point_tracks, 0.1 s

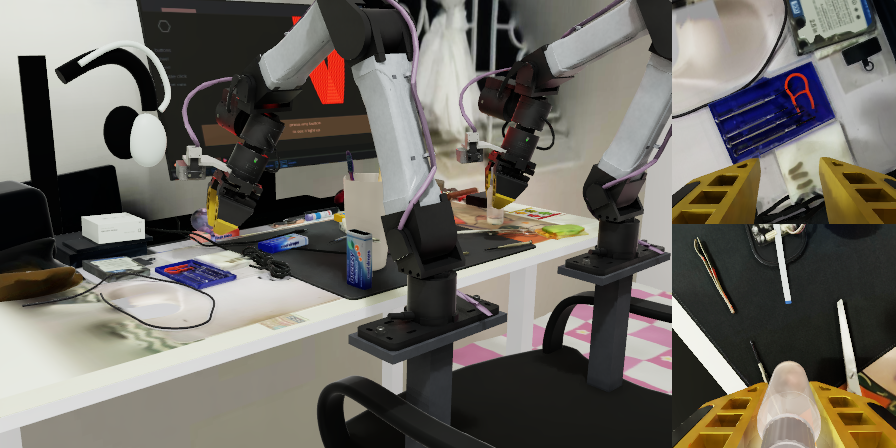R 289 -42 1329, -34 92 20, -6 -23 97, 27. L -191 -1 1189, -46 88 12, -35 -30 89, 39. Camera 366, 0 -97 -24
0: (521.9, 137.9, 1.305)
1: (499.7, 203.3, 1.306)
2: (492.8, 198.1, 1.351)
10: (250.4, 156.9, 1.175)
11: (213.9, 218.0, 1.215)
12: (221.4, 228.9, 1.162)

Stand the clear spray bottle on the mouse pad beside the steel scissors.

0: (523.3, 135.1, 1.302)
1: (497.9, 199.2, 1.308)
2: (492.3, 195.2, 1.343)
10: (225.6, 175.0, 1.199)
11: (190.3, 238.6, 1.224)
12: (205.0, 247.8, 1.176)
